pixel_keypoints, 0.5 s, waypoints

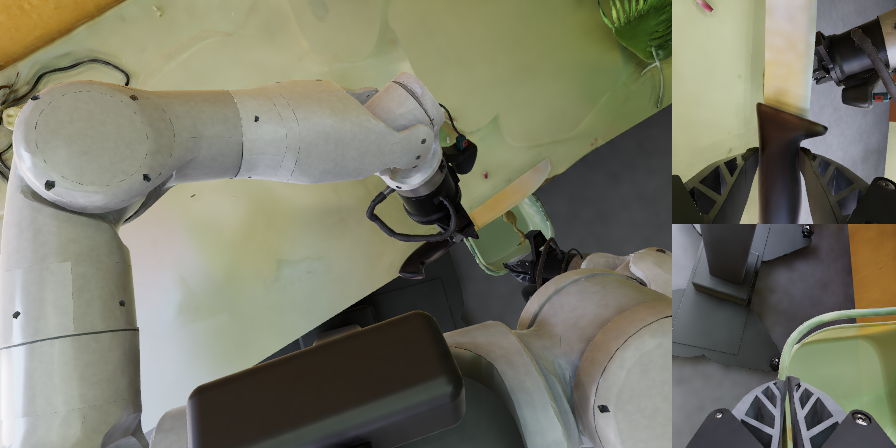R 314 74 912, -40 -2 91, -44 -87 -21, 2. L 169 12 765, 45 49 74, 49 56 -67, 29. Camera 812, 0 -16 -99

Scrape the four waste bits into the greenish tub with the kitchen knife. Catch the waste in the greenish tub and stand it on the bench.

R730573500676568499674556500 L538396514574471526565460500
